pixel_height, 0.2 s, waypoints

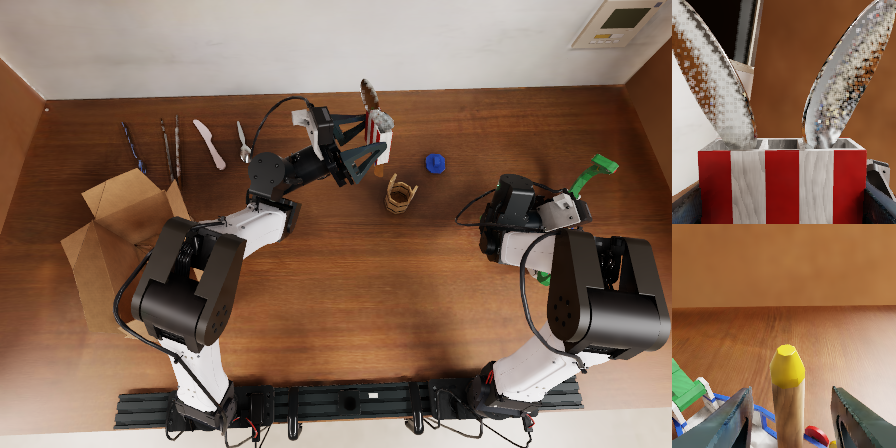R 486 681 268, 98 16 9, 9 1 -100, 39. L 64 508 362, 90 -28 33, 29 -19 -94, 66. Camera 793, 0 93 36, 100 0 0

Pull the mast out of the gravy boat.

R570225100498498503501 L373134286500500500494
